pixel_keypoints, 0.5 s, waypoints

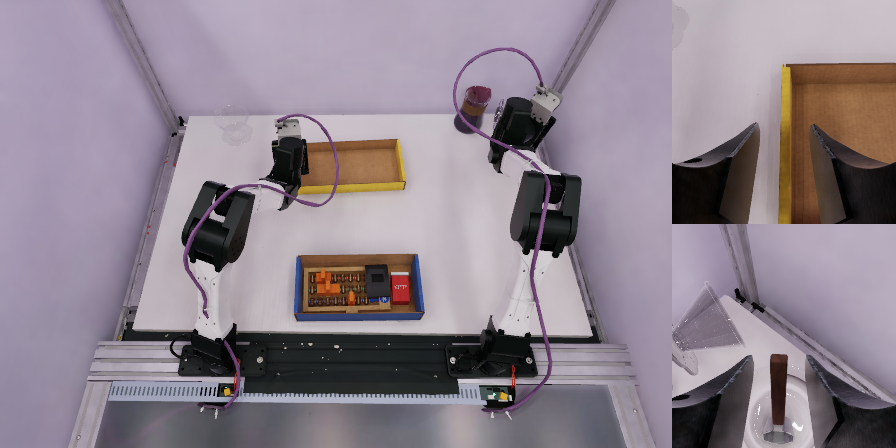R 536 -257 1071, 76 -45 46, 63 66 -40, 40. L -124 -190 1138, -5 -64 77, 100 -5 3, 40. Camera 966, -2 -49 -87

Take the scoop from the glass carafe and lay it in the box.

R672383506689351504705366507 L454433498465396496447398497
